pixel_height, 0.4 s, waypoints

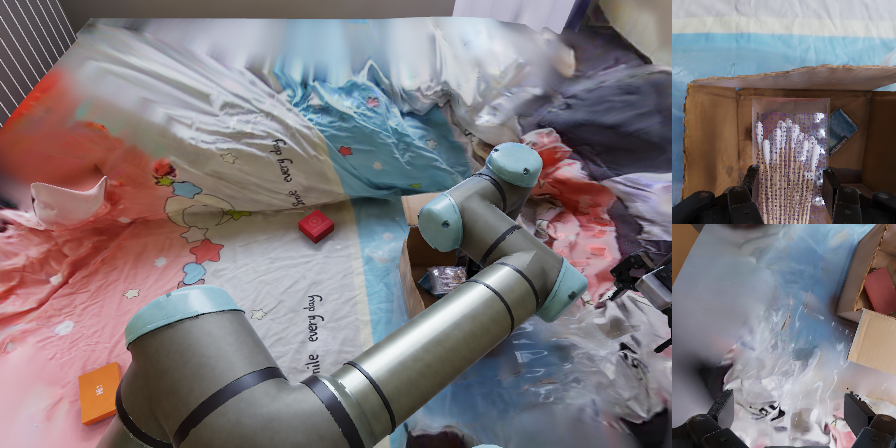R 475 617 298, 0 100 0, -40 0 92, 87. L 259 732 452, 0 100 0, -9 0 100, 53. Camera 916, 0 78 63, 100 0 0

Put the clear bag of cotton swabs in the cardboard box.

R637322298500500500501 L454299090500500500460
